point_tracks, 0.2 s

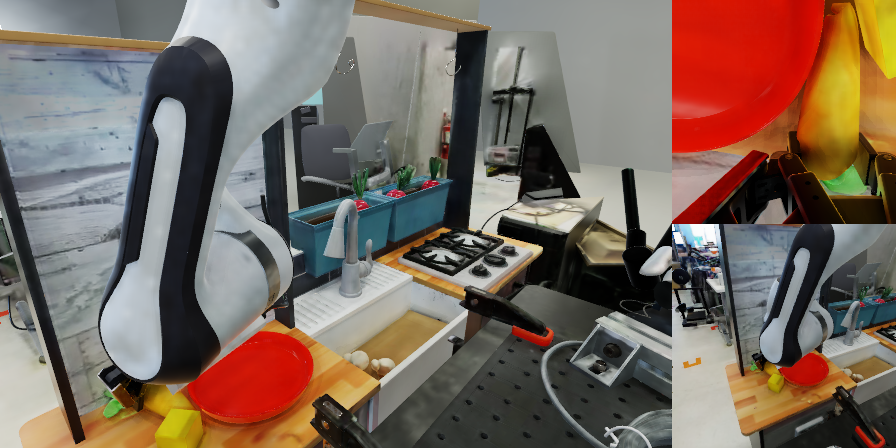R -255 232 534, -30 83 48, -49 29 -82, 41. Camera 416, 0 -94 -34
0: (158.4, 331.1, 0.477)
1: (170.5, 377.5, 0.559)
2: (131.2, 406.3, 0.509)

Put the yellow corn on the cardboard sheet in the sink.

0: (158.4, 331.2, 0.477)
1: (158.2, 386.4, 0.542)
2: (144.9, 396.2, 0.525)
